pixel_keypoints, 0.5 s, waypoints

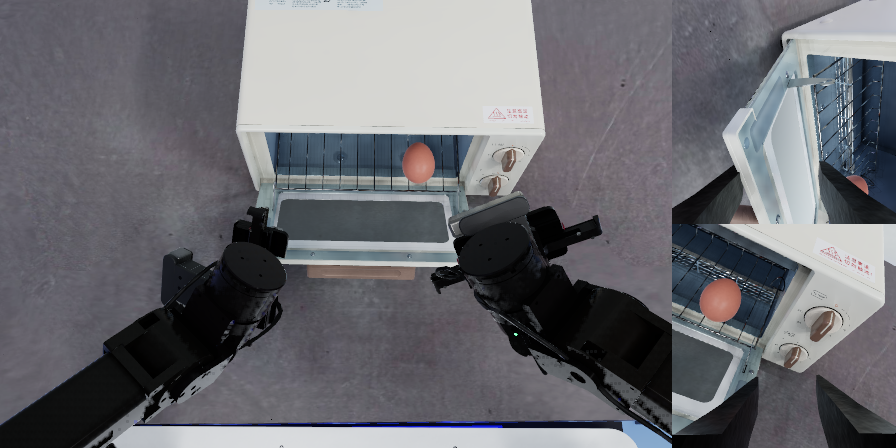R 181 -8 684, 3 -53 84, 91 -34 -25, 33. L -75 30 741, 22 -41 88, 18 -87 -45, 45. Camera 831, -2 -36 -93

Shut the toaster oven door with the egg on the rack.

R721612507682509500709464474 L397483442440377445432458452
